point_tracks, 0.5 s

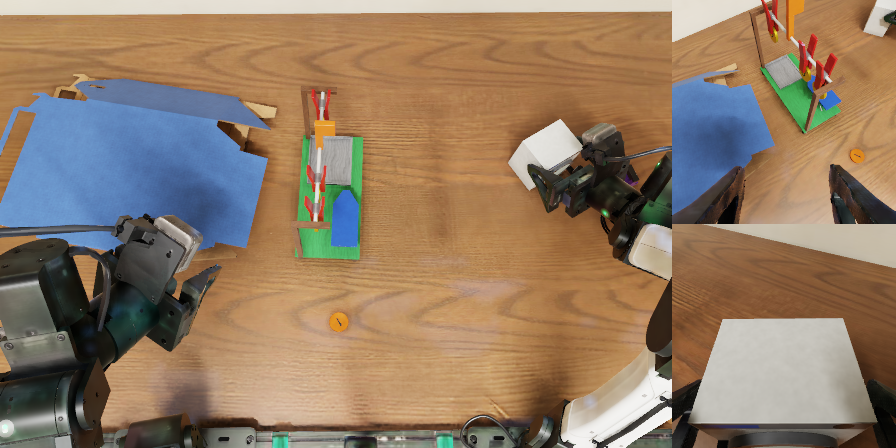R 353 -107 900, -48 -61 63, 86 -49 18, 92. L -159 42 625, 42 -43 80, 84 53 -16, 50. Camera 883, 0 -32 -95
0: (616.9, 200.7, 0.824)
1: (529.4, 173.4, 0.890)
2: (584.5, 140.8, 0.910)
10: (113.0, 323.6, 0.529)
11: (218.2, 279.2, 0.620)
12: (168.1, 245.4, 0.631)

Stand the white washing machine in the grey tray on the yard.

0: (616.7, 201.0, 0.823)
1: (534.3, 170.7, 0.891)
2: (579.3, 144.1, 0.908)
10: (117.0, 327.5, 0.535)
11: (222.3, 284.6, 0.624)
12: (173.8, 250.5, 0.637)
